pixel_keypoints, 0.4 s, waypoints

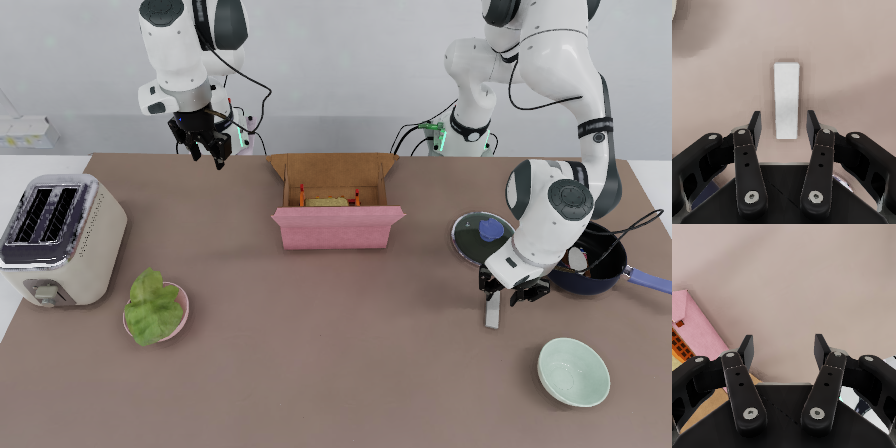R -285 -142 950, -2 59 81, -90 -36 24, 60. L 361 162 929, 0 59 81, -96 -22 16, 48. Camera 900, 2 -58 -81

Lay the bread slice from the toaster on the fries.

R361343500390414500358396501 L682572499648605499676617501
